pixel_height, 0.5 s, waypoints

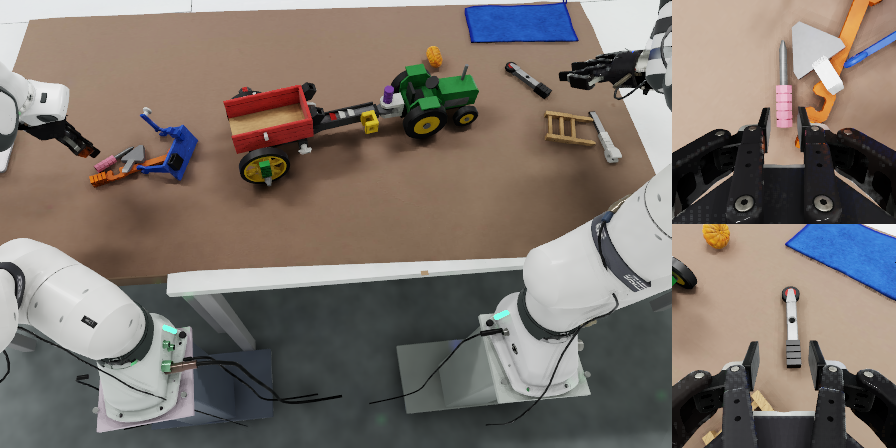R 550 801 795, -49 64 59, 78 2 63, 45. L -543 836 599, 17 97 17, 71 0 -71, 26. Camera 914, 0 90 44, 100 0 0

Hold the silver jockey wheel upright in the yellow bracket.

R566077083501498498501 L090149078500500500501
